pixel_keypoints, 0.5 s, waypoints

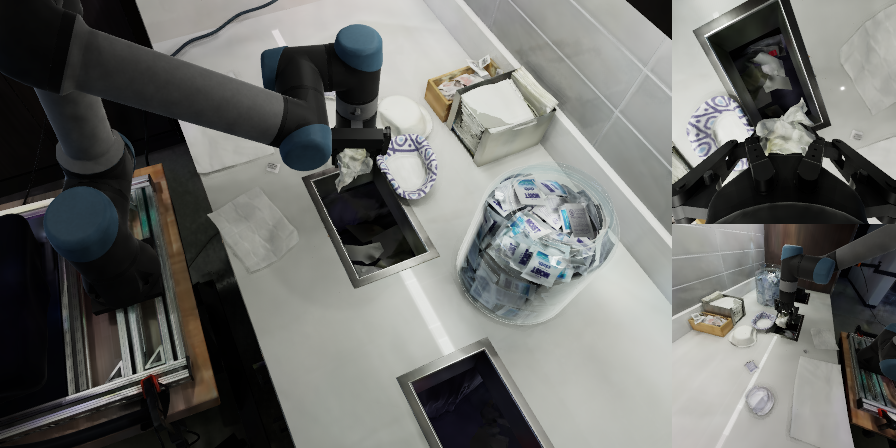R 36 -129 1033, 0 52 85, -100 -1 0, 61. Camera 896, 0 -52 -85

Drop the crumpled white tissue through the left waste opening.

R526400511532450514514460506
